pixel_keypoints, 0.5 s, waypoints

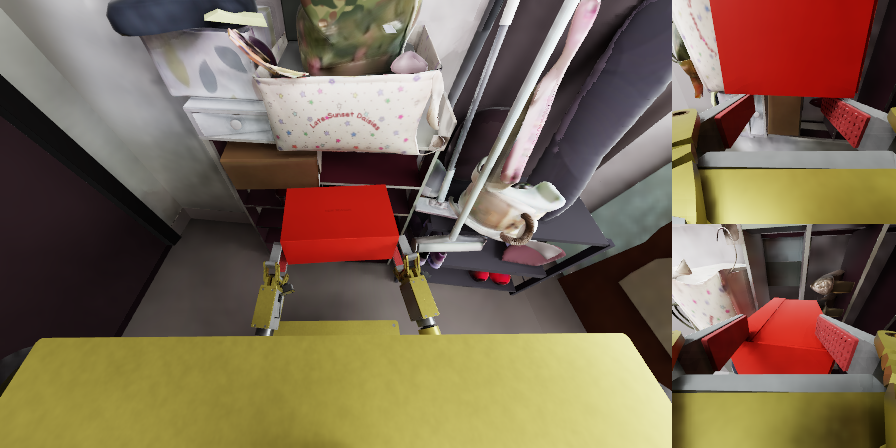R 172 55 643, -21 -87 44, -1 45 89, 72. L -151 72 635, 9 -89 44, 2 45 90, 73. Base. Camera 596, 0 -56 -83

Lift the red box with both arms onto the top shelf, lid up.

R581580490569508492561525483 L441596484452536478445520487 B500500510
